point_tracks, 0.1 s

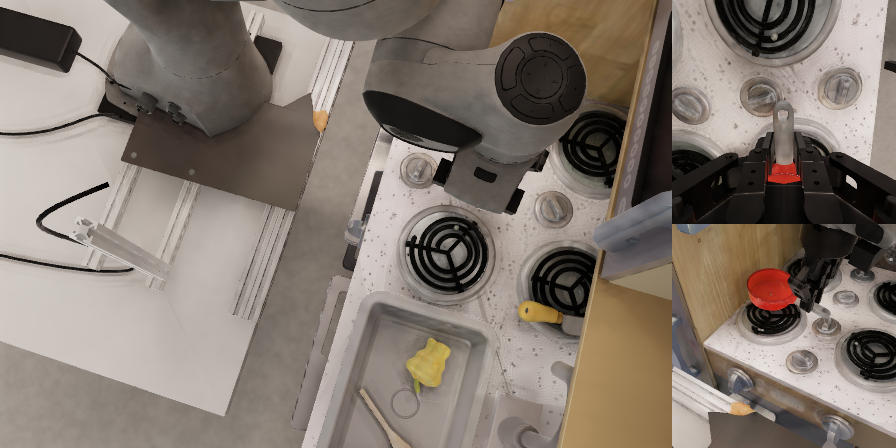R 186 -91 797, 10 5 99, -91 -39 11, 18. Camera 909, 0 -22 -98
0: (498.2, 133.4, 0.678)
1: (497.8, 157.7, 0.795)
2: (469.6, 146.4, 0.799)

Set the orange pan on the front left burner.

0: (497.3, 119.1, 0.689)
1: (479.1, 153.7, 0.806)
2: (464.5, 147.6, 0.807)
